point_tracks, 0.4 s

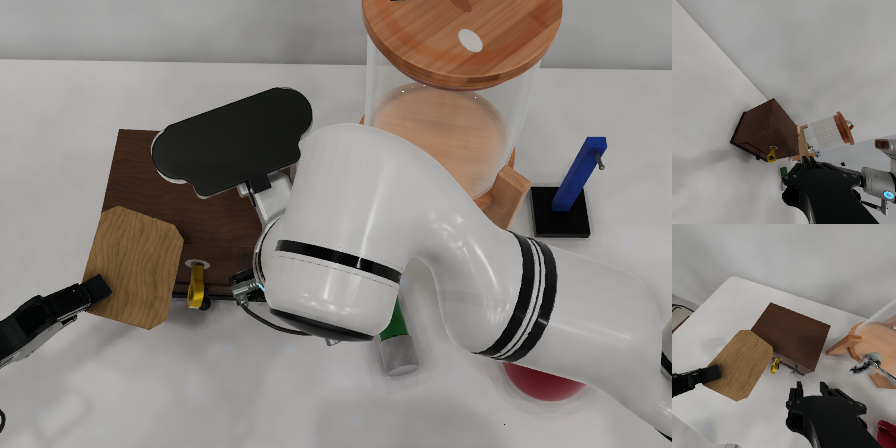R -47 44 656, -14 11 98, 92 -35 17, 36. L -190 53 594, 64 -43 64, 52 -39 -76, 4. Camera 768, 0 -44 -90
0: (293.8, 266.8, 0.538)
1: (251.4, 286.2, 0.651)
2: (311.3, 263.0, 0.661)
10: (-53.9, 377.1, 0.517)
11: (98.1, 287.1, 0.585)
12: (89.9, 296.7, 0.603)

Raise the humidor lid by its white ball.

0: (248.8, 268.7, 0.542)
1: (214.5, 286.0, 0.655)
2: (274.0, 263.5, 0.665)
10: (-106.2, 375.7, 0.475)
11: (66.2, 308.0, 0.561)
12: (53.0, 312.9, 0.574)
